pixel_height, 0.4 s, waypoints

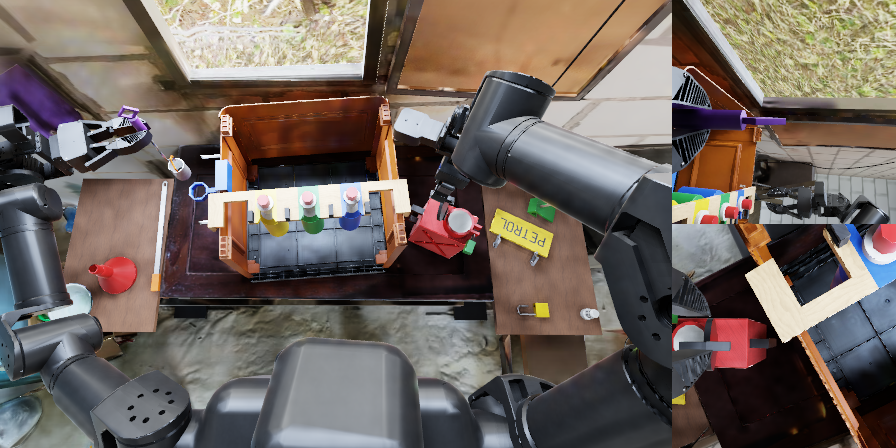R 210 712 282, -1 100 -2, 42 3 91, 28. L -385 648 380, 94 7 33, 33 0 -94, 16. Camera 1049, -1 96 28, 100 1 0

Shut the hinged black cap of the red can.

R440187320498500491501 L159131366502500492484
